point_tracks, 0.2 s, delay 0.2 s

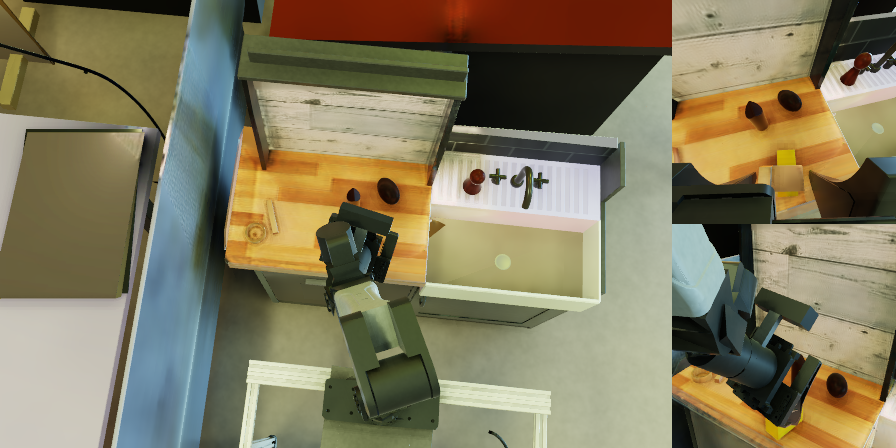R 44 51 1317, 22 -45 86, 95 31 -8, 74. Camera 1418, 0 -27 -96
0: (345.8, 283.9, 1.214)
1: (335.6, 243.0, 1.321)
2: (382.7, 258.3, 1.313)

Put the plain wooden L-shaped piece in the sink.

0: (345.8, 284.0, 1.214)
1: (335.9, 243.3, 1.321)
2: (381.9, 258.0, 1.314)
